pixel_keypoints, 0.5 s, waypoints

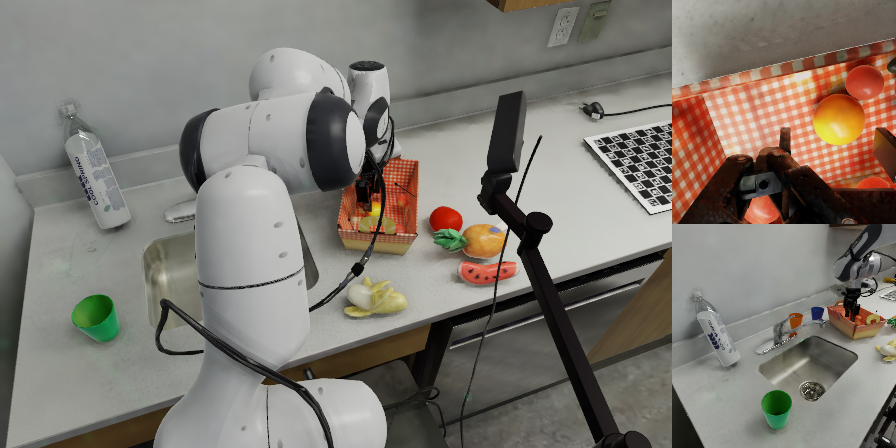R 87 -60 1160, 8 72 69, 35 -67 65, 63. Camera 881, 0 -68 -73

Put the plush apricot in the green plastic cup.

R537424534534494536542464529
